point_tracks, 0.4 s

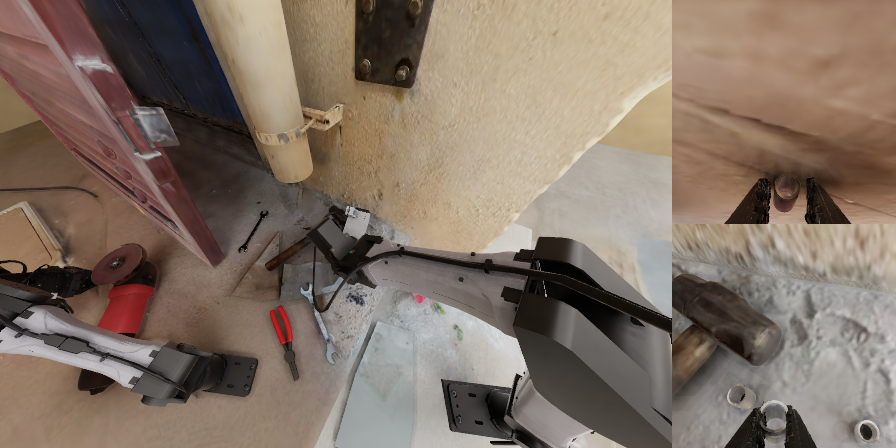R 47 30 566, 15 -28 95, 97 25 -8, 12. L -731 168 590, 19 16 97, -96 -16 21, 19. Camera 849, -5 -58 -81
0: (348.0, 250.5, 0.452)
1: (346.4, 232.7, 0.567)
2: (356.9, 235.4, 0.565)
10: (37.2, 283.2, 0.474)
11: (99.0, 276.3, 0.594)
12: (107.6, 279.1, 0.586)

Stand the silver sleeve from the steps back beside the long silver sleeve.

0: (348.2, 252.6, 0.461)
1: (349.7, 231.8, 0.572)
2: (358.9, 234.1, 0.568)
10: (46.1, 285.6, 0.487)
11: (105.4, 279.7, 0.606)
12: (113.6, 282.4, 0.597)
